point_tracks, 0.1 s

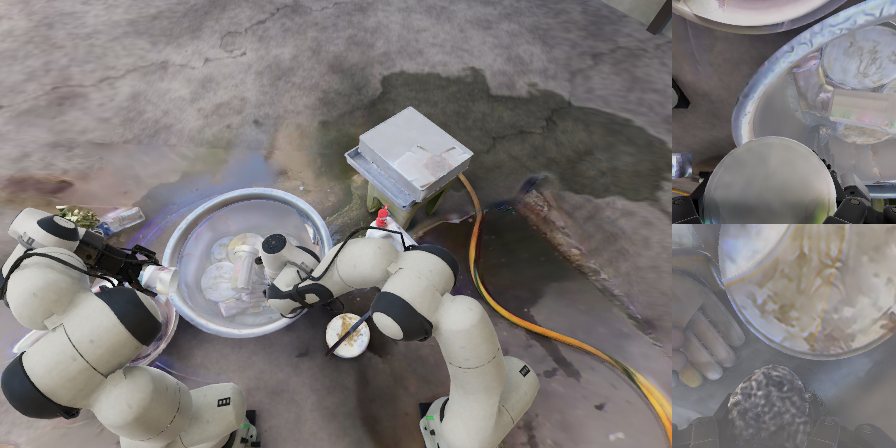R -170 247 1323, 0 55 84, 87 -41 26, 55. L -494 163 1079, 68 48 55, 6 -79 61, 77. Camera 1282, 0 -55 -84
0: (282.7, 281.0, 1.223)
1: (276.9, 300.7, 1.313)
2: (296.6, 290.8, 1.333)
10: (117.5, 264.2, 1.012)
11: (165.8, 267.3, 1.108)
12: (154.1, 297.8, 1.049)

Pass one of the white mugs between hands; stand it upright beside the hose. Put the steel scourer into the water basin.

0: (282.2, 280.7, 1.226)
1: (281.2, 297.9, 1.321)
2: (291.4, 292.8, 1.331)
10: (117.5, 263.8, 1.015)
11: (163.3, 273.1, 1.099)
12: (156.4, 290.9, 1.064)
